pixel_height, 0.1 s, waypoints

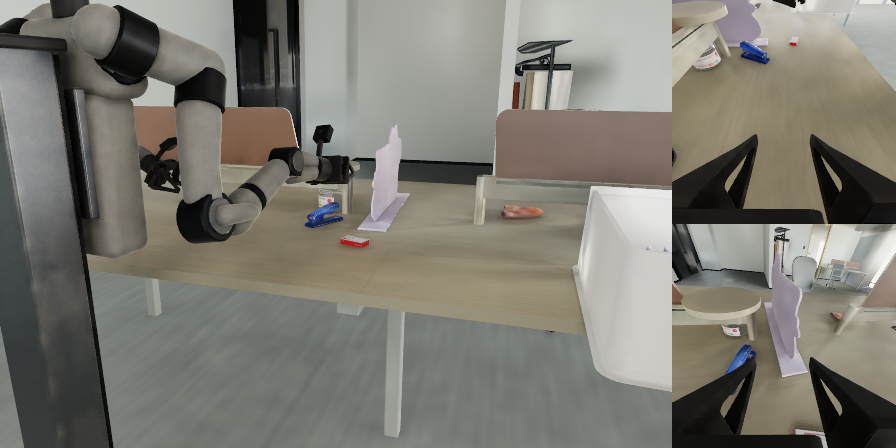R 12 222 1304, 51 25 83, 86 -13 -49, 65. L -438 282 1427, 82 51 -26, -30 0 -95, 65. Camera 389, 0 26 96, 100 0 0

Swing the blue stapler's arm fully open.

R333178149494503516501 L183187108500501500501
